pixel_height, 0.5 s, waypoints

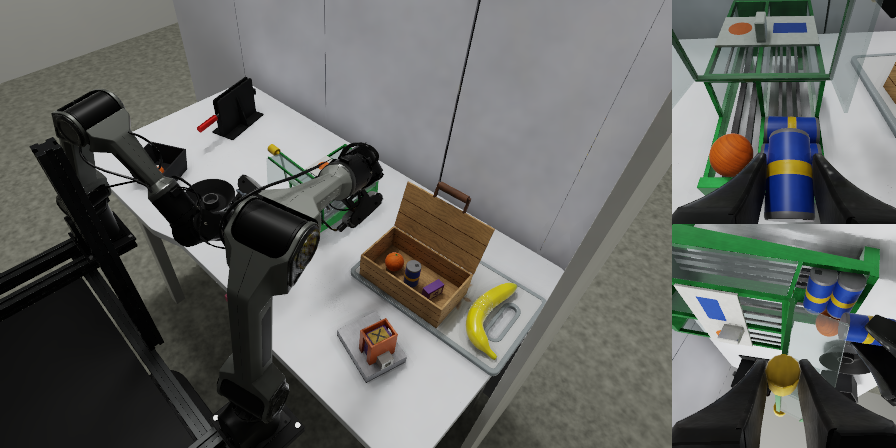R -21 644 714, -25 76 60, -71 27 -65, 21. L -122 733 707, 65 50 57, 66 0 -75, 32. Camera 836, 0 73 69, 100 0 0

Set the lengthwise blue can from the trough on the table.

R324188191500500500498 L230197091502499519495
